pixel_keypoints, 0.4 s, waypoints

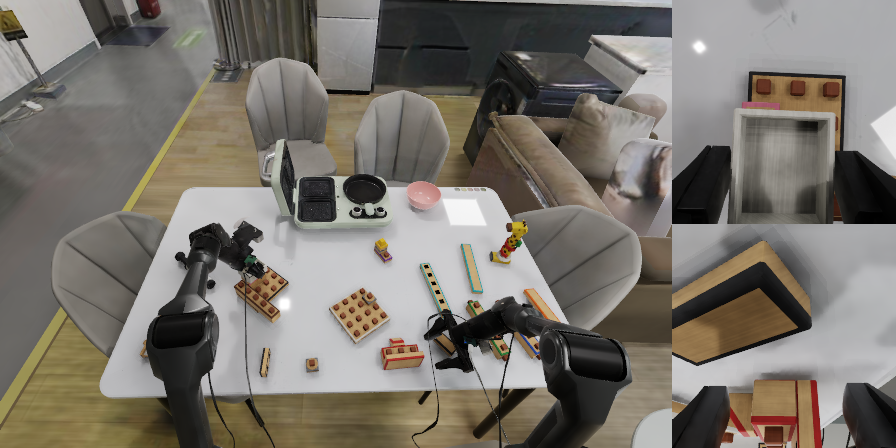R 258 329 855, -63 58 52, 12 73 -67, 59. L -237 121 925, 22 42 88, 78 46 -42, 51. Camera 875, 2 -69 -73

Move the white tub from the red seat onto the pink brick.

R637660500594669497602709503 L392542514423567518409552511
